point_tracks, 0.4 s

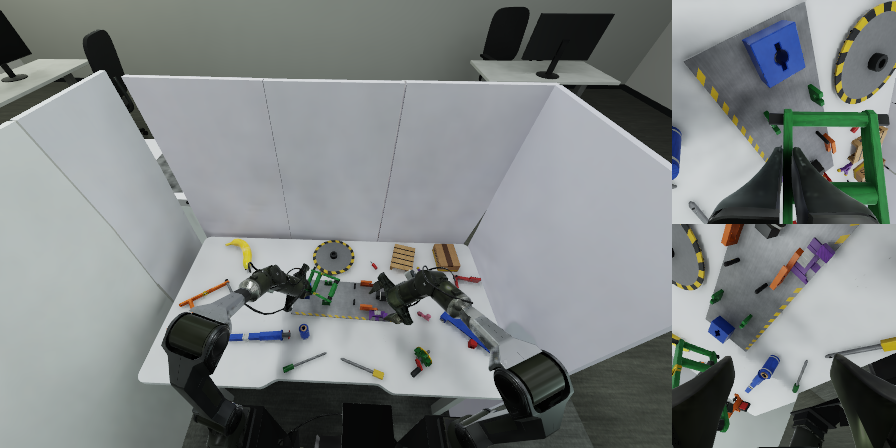R 132 242 814, -44 47 76, 48 84 -24, 77. L -92 224 914, 43 38 82, 38 -90 21, 7. Camera 944, 0 -68 -73
0: (405.5, 293.5, 0.723)
1: (371.7, 290.1, 0.826)
2: (388.6, 319.7, 0.803)
10: (288.0, 283.5, 0.816)
11: (310.2, 286.7, 0.917)
12: (307.1, 294.3, 0.911)

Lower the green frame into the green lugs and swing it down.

0: (416.0, 285.1, 0.657)
1: (373.1, 271.0, 0.751)
2: (375.3, 312.4, 0.705)
10: (308.0, 297.7, 0.768)
11: (340.1, 302.3, 0.838)
12: (339.3, 308.9, 0.830)
